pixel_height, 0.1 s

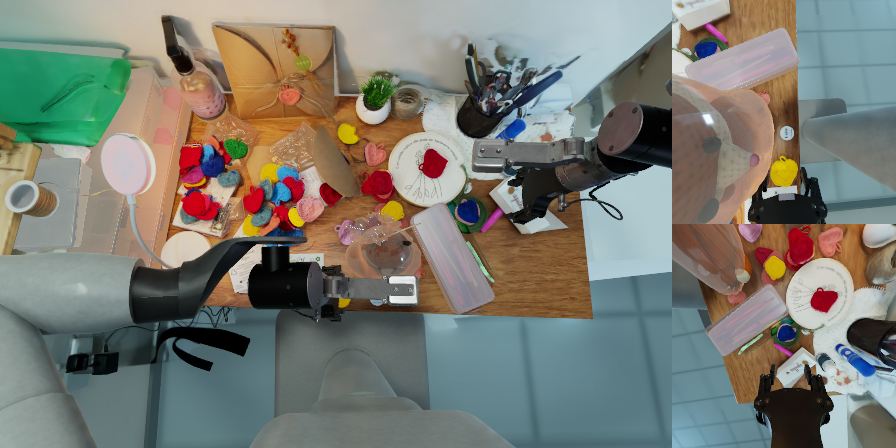R 306 642 189, -14 99 2, 15 0 99, 54. L -1 730 32, 27 96 -1, -1 0 -100, 59. Camera 756, -1 98 22, 100 1 0

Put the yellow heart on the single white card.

R516198114500500500499 L338292021501501500499
